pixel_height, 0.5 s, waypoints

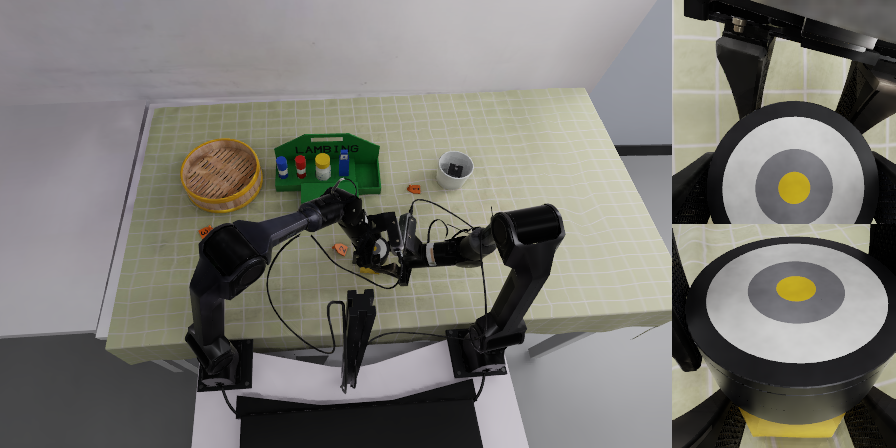R 110 946 421, -85 50 14, 16 0 99, 50. L 93 902 425, 36 93 -2, 7 -5 -100, 76. Camera 991, 0 88 48, 100 0 0

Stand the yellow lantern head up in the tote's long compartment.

R379259046500501500459 L374250090499496499515
